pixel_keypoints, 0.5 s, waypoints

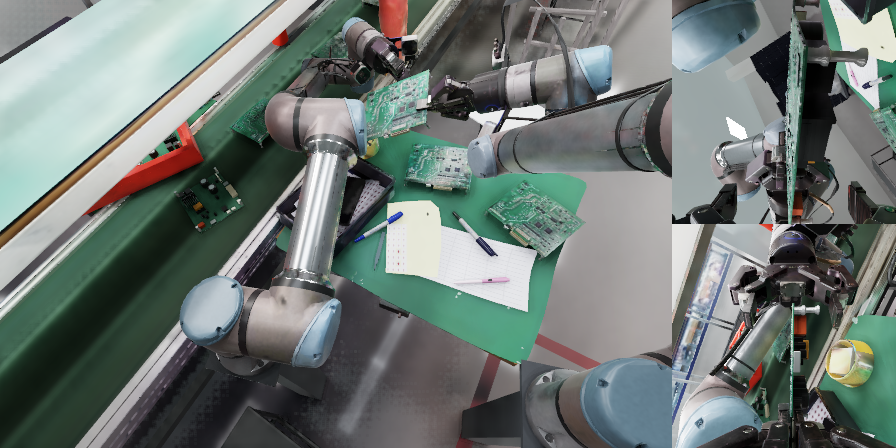R 191 -257 755, -78 -2 62, 59 29 75, 5. L 174 -336 804, 40 69 -60, 61 29 74, 88. Camera 750, -12 -52 -84

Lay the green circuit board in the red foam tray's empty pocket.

R644306501585320504589328498 L549254500583304497563264503
